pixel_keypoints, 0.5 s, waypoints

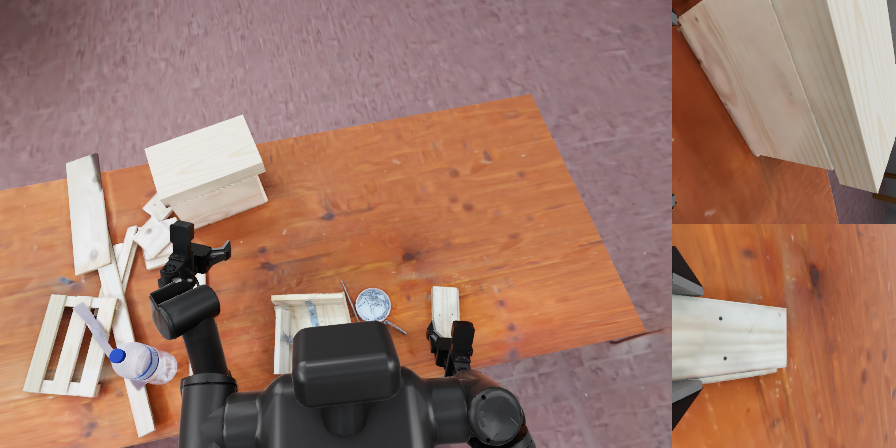R 290 272 1179, 7 -44 90, 100 7 -5, 64. L -332 35 1184, 17 -49 85, 98 18 -10, 107. Camera 1226, -2 -41 -91

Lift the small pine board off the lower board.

R619698473603649475620650476
